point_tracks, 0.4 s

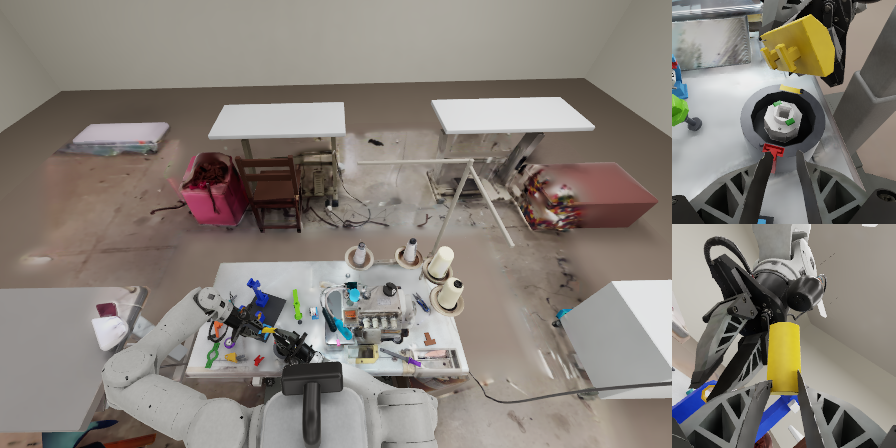R -226 403 1039, -81 -58 12, 52 -80 -30, 21. L -282 422 1079, 70 59 39, -20 69 -70, 22. Camera 1216, -2 -66 -75
0: (300.9, 352.6, 1.025)
1: (272.8, 336.0, 1.045)
2: (277.9, 328.5, 1.033)
10: (237.2, 318.8, 1.032)
11: (261.2, 338.4, 1.065)
12: (265.2, 328.0, 1.094)

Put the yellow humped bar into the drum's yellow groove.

0: (300.9, 352.6, 1.025)
1: (273.5, 335.0, 1.043)
2: (277.2, 329.6, 1.034)
10: (218.5, 326.2, 0.936)
11: (252.2, 336.1, 0.984)
12: (251.6, 325.5, 1.017)
